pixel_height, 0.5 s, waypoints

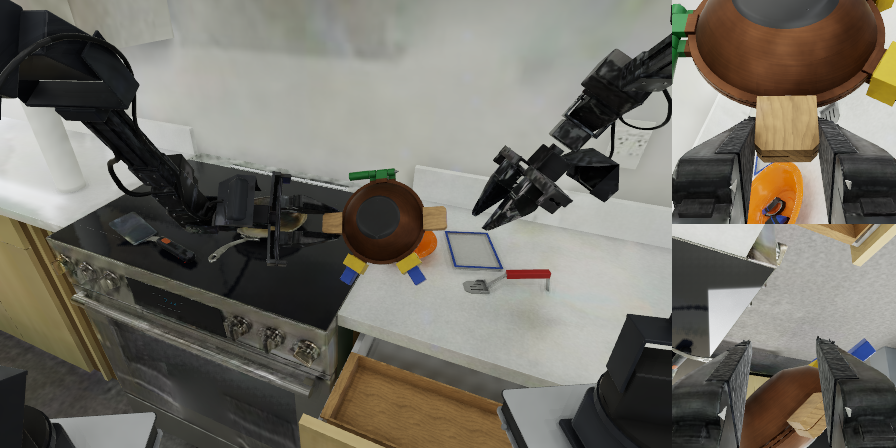R 236 335 536, -55 84 -4, 8 0 -100, 38. L -4 356 548, 99 13 10, -2 70 -71, 34. Camera 596, 0 54 84, 100 0 0

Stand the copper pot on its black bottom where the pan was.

R484192304524471527501 L316193305541505483466
